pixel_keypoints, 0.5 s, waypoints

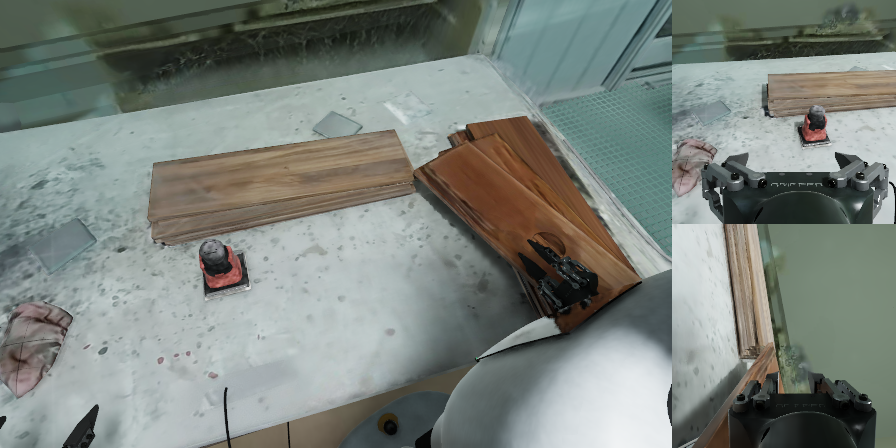R 357 51 700, -50 -65 57, 12 -70 -70, 35. L -326 213 429, -8 -35 93, 99 -10 5, 102. Camera 809, -1 -56 -83

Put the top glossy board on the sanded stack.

R724662555677587545688569546
